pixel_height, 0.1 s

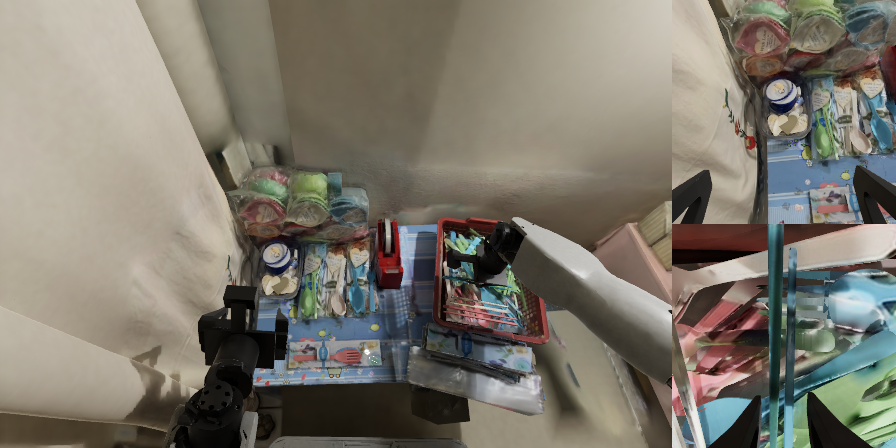R 365 817 375, 0 100 0, 19 0 98, 27. L -156 560 197, -4 58 82, 99 12 -3, 88. Base. Camera 889, -2 83 56, 100 2 0

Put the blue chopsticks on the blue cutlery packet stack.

R479280071500500500487 L252314329
